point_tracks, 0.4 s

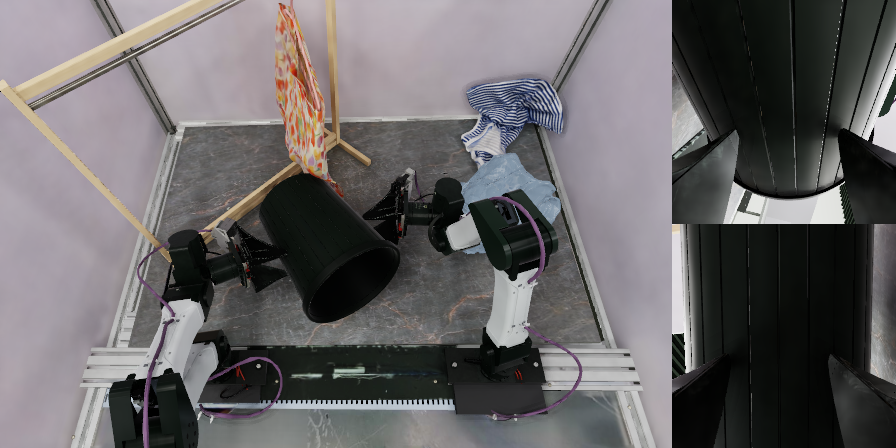R 76 0 948, -99 -4 10, 6 61 79, 72. L -120 83 876, 88 -30 36, 9 -65 -75, 72. Camera 963, -4 -50 -87
0: (420.7, 225.8, 0.936)
1: (368.6, 211.5, 0.911)
2: (368.4, 235.5, 0.984)
10: (225.8, 282.3, 0.833)
11: (279.8, 249.6, 0.842)
12: (280.6, 274.3, 0.911)

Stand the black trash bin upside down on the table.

0: (431.4, 247.6, 0.876)
1: (376.3, 240.7, 0.842)
2: (375.4, 261.0, 0.917)
10: (230.2, 294.4, 0.805)
11: (288.0, 265.1, 0.808)
12: (287.7, 287.3, 0.878)
